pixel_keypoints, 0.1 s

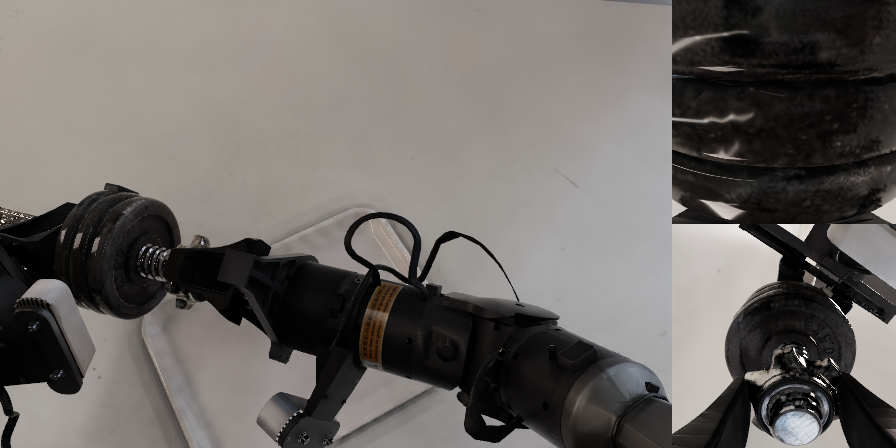R -96 39 518, -90 -19 38, -31 -32 -89, 45. L -209 7 575, 41 -59 69, 9 78 61, 23. Camera 647, 0 -48 -88

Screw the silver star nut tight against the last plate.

R519634507375617480360532530 L129653475242493448232465469
